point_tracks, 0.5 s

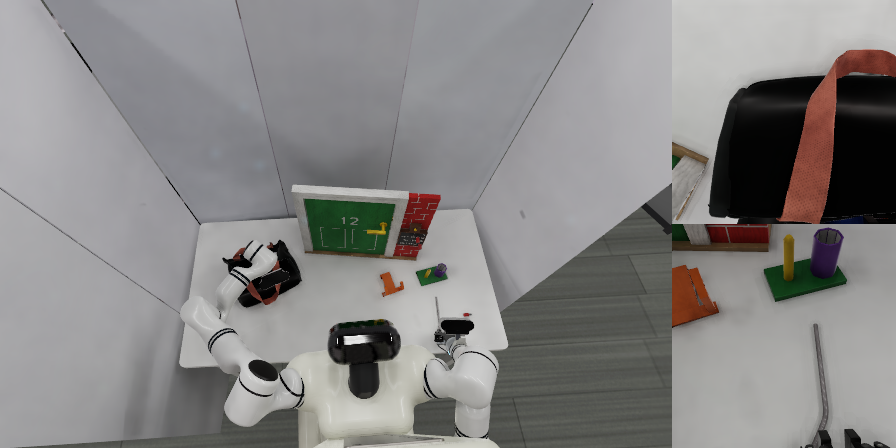R 381 386 1295, 2 -1 100, 100 0 -3, 16. L -262 131 1325, -14 15 98, -91 36 -19, 33. Camera 1371, -2 -49 -87
0: (453.4, 344.3, 1.175)
1: (438.3, 332.7, 1.296)
2: (448.4, 332.8, 1.295)
10: (262.1, 258.4, 1.208)
11: (257.0, 263.0, 1.320)
12: (270.8, 257.5, 1.330)

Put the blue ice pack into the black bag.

0: (453.4, 344.4, 1.175)
1: (438.3, 332.8, 1.296)
2: (448.5, 332.8, 1.295)
10: (262.4, 258.5, 1.209)
11: (255.5, 264.1, 1.321)
12: (273.4, 257.0, 1.333)
